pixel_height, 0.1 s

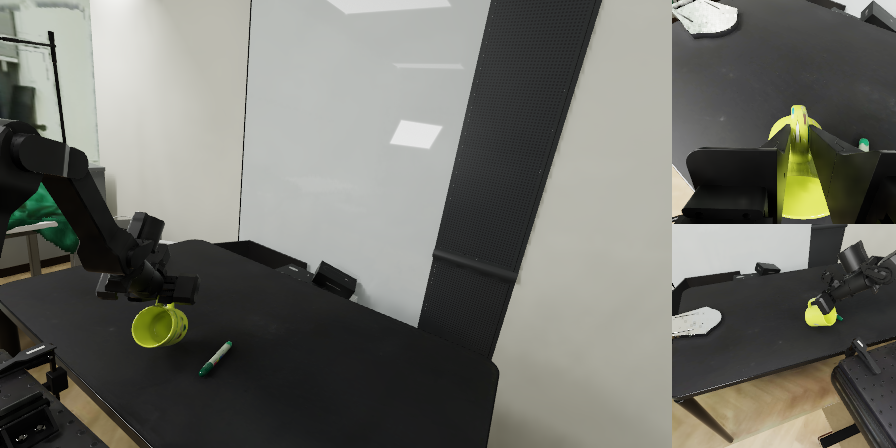R -343 407 668, -6 69 72, 100 -1 9, 12. Camera 553, 4 27 96, 99 -13 0

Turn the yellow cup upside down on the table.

R158297147513500501488
